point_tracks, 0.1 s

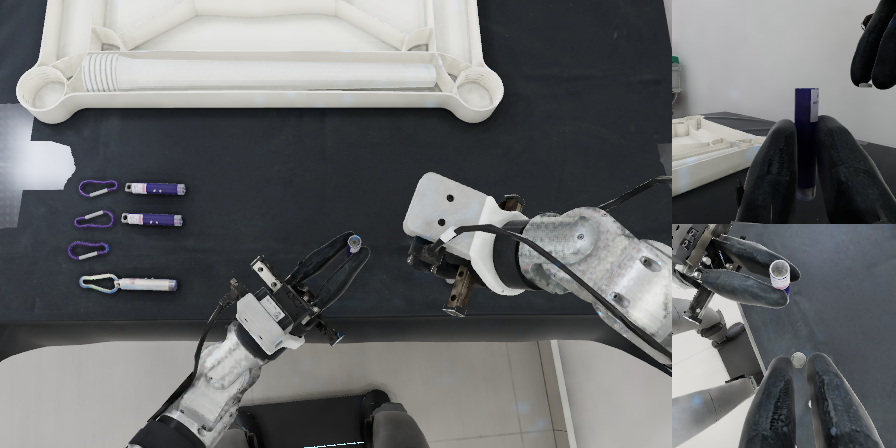R 80 26 566, -55 3 83, 35 -90 26, 8. L 12 27 599, 70 -69 -15, 67 72 -19, 12. Camera 719, 3 -26 -96
0: (530.1, 254.1, 0.467)
1: (418.7, 266.2, 0.563)
2: (428.0, 238.8, 0.570)
10: (263.9, 334.1, 0.617)
11: (359.7, 263.6, 0.596)
12: (337.9, 240.0, 0.602)

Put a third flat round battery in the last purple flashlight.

0: (516.9, 249.4, 0.459)
1: (406.4, 262.1, 0.555)
2: (414.5, 236.7, 0.562)
10: (263.8, 333.9, 0.617)
11: (355.6, 259.0, 0.597)
12: (341.7, 244.0, 0.601)
